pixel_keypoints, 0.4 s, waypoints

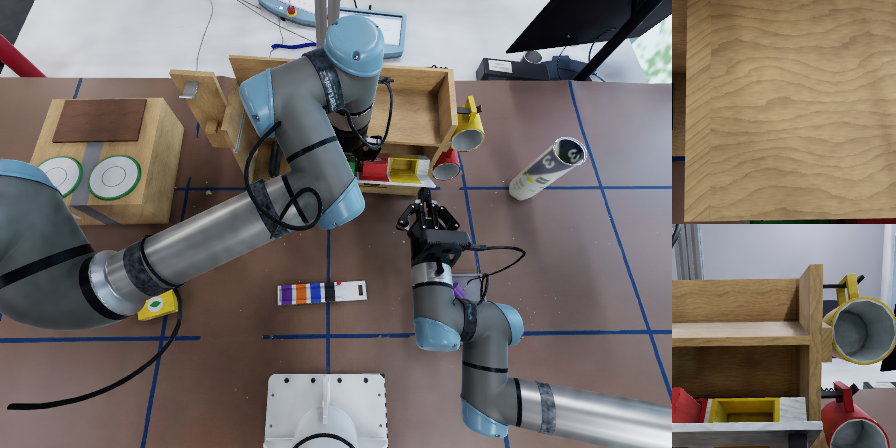R 197 -62 702, 6 -87 49, 100 7 0, 13. L 16 -133 689, -2 30 95, 100 7 0, 59. Camera 811, 2 -34 -94

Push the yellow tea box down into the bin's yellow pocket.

R592532502583459502592460502 L481378414507426426465418436
